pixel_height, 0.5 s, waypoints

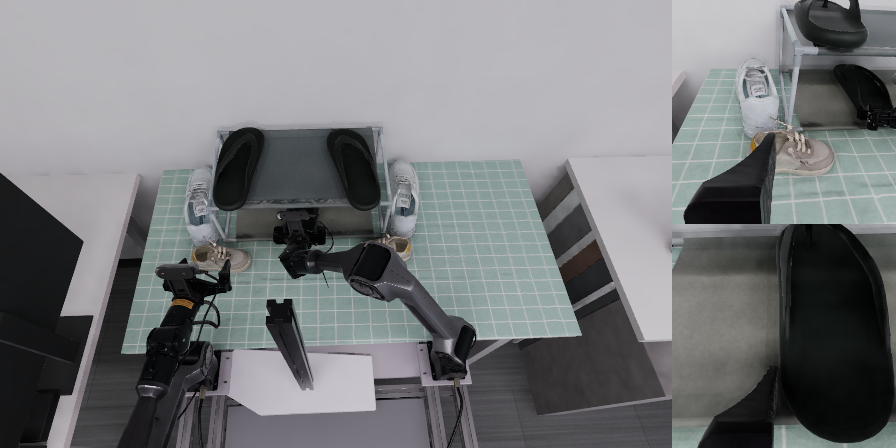R -97 1010 565, -1 64 77, 100 1 1, 98. L -306 859 380, 7 39 92, 100 -6 -5, 100. Camera 1040, 1 87 50, 100 -1 0

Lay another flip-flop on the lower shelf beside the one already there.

R316221179500499499501 L221200241471507509500
